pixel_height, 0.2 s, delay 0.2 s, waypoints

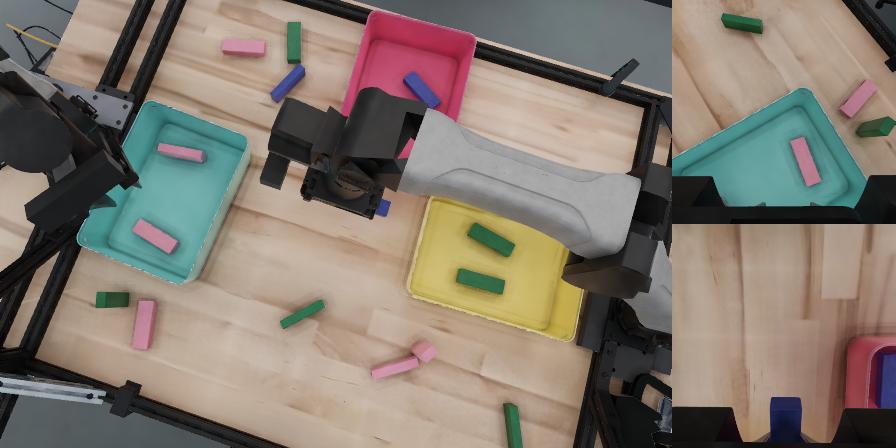R 47 615 138, -12 99 4, 31 0 95, 21. L -288 570 143, 32 86 -41, -78 -1 -63, 38. Camera 710, 0 99 17, 100 0 0

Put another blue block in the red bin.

R378164134503511509489 L105220132498534499501
